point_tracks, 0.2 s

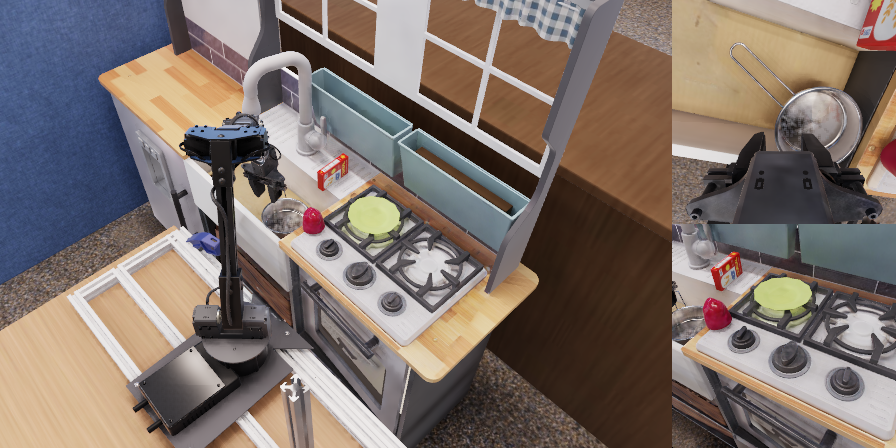R -134 -63 1124, 11 68 73, 85 32 -42, 32. Camera 825, 0 -65 -76
0: (254.7, 144.0, 1.036)
1: (256.9, 187.9, 1.135)
2: (278.2, 195.9, 1.113)

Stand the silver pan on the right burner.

0: (254.1, 144.9, 1.037)
1: (256.5, 188.9, 1.135)
2: (277.5, 196.8, 1.113)
